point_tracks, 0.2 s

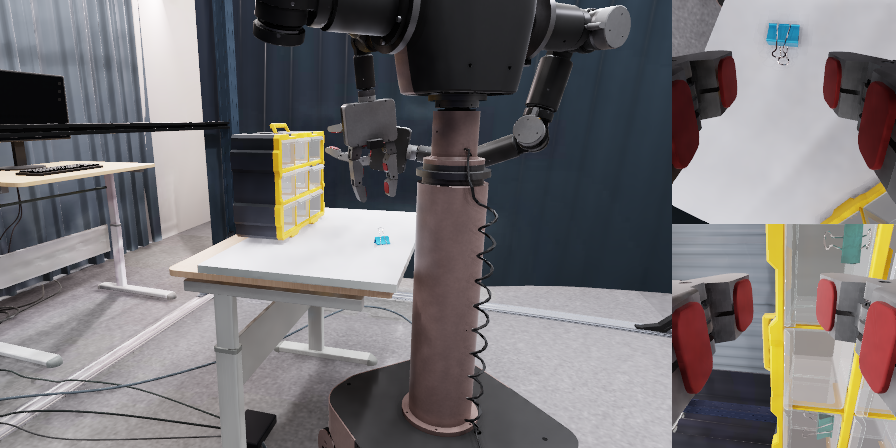R -19 -283 1510, -95 -20 25, -13 96 25, 53. L 114 -82 1294, 12 95 30, -96 19 -20, 72. Camera 355, 0 -97 -23
0: (364.8, 144.8, 1.480)
1: (331.7, 128.3, 1.501)
2: (328.9, 150.4, 1.519)
10: (371.9, 154.0, 1.258)
11: (360.6, 198.3, 1.285)
12: (390.8, 192.8, 1.303)

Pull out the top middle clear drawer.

0: (362.0, 144.3, 1.472)
1: (328.8, 127.5, 1.493)
2: (325.9, 149.7, 1.511)
10: (373.6, 158.2, 1.258)
11: (362.3, 202.4, 1.284)
12: (392.5, 197.0, 1.302)
